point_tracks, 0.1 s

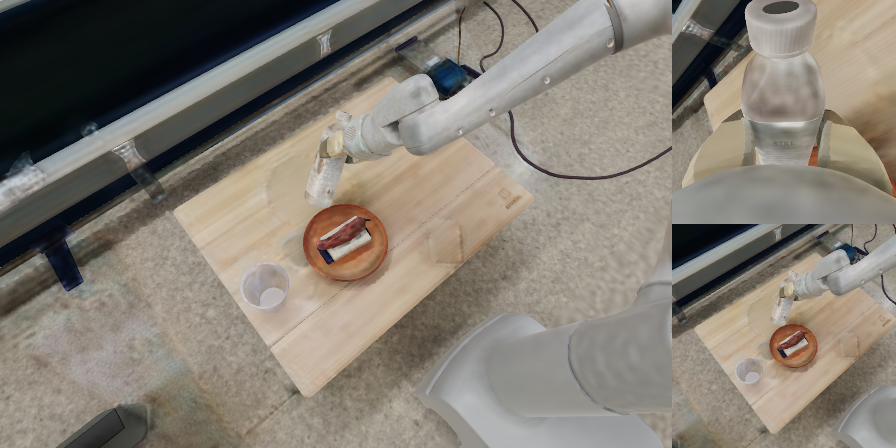R -5 -158 864, -56 8 82, 83 9 56, 61. Camera 900, 0 -45 -89
0: (366.9, 140.6, 0.766)
1: (318.4, 150.9, 0.842)
2: (348.2, 157.8, 0.887)

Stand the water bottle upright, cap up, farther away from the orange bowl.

0: (381.2, 135.6, 0.777)
1: (338.1, 146.7, 0.861)
2: (352.5, 147.7, 0.886)
